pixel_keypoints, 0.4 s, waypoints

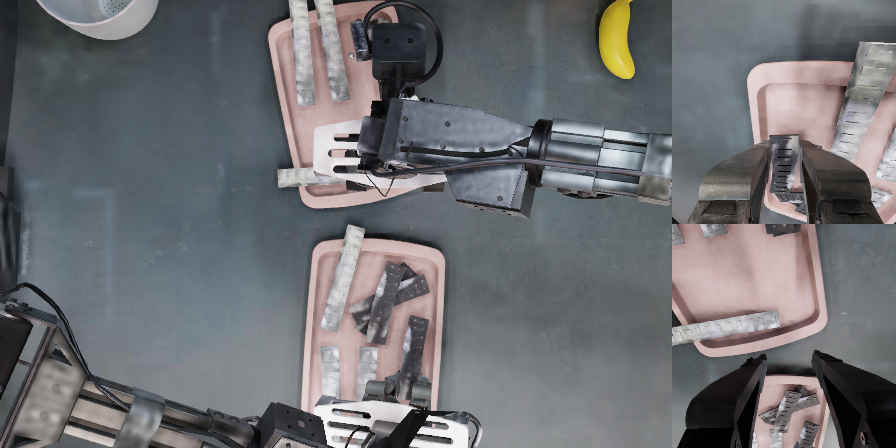R 60 -52 783, 4 5 100, 100 3 -4, 34. L 81 173 822, 29 -20 94, -96 -5 29, 19. Camera 854, -3 -5 -100

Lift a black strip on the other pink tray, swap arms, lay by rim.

R562401499533423499582425499 L549818500558738500589744502
